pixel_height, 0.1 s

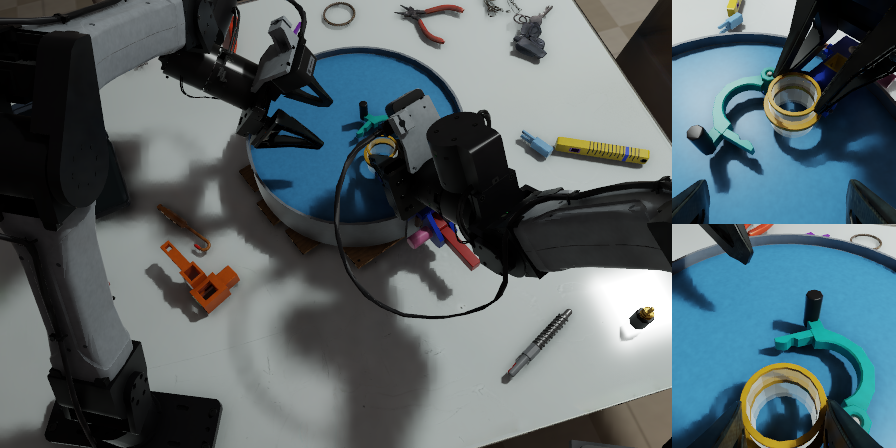R 22 639 437, -51 46 73, 82 0 57, 39. L -67 610 475, 83 55 -14, -16 -1 -99, 65. Camera 737, -6 88 47, 100 7 0

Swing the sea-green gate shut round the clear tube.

R393154105503499502488 L317119126500500500501
